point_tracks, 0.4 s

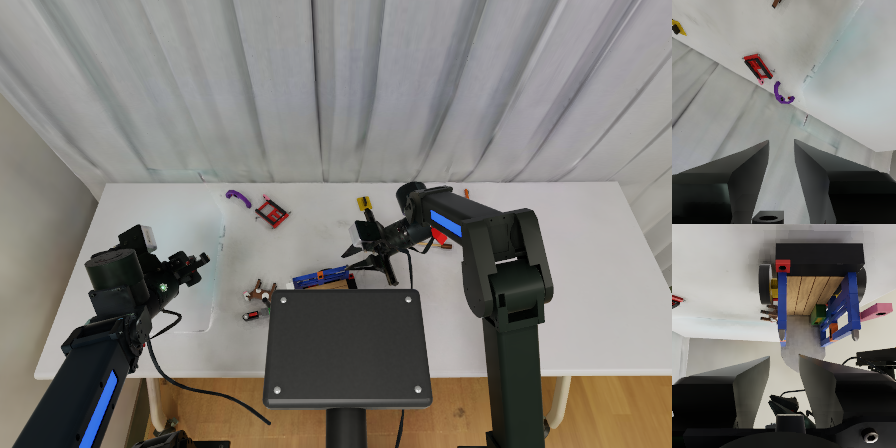R 26 78 809, -84 44 33, 25 83 -49, 27. L -271 72 707, 10 -30 95, -87 44 23, 21. Camera 852, 0 -52 -85
0: (399.7, 236.7, 0.770)
1: (345.6, 251.8, 0.820)
2: (351.5, 271.6, 0.797)
10: (151.3, 295.0, 0.593)
11: (178.7, 268.3, 0.711)
12: (196.1, 259.1, 0.702)

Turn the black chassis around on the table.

0: (398.8, 237.8, 0.779)
1: (344.7, 252.0, 0.828)
2: (350.6, 272.0, 0.804)
10: (151.4, 295.1, 0.593)
11: (178.7, 268.3, 0.711)
12: (196.1, 259.1, 0.702)
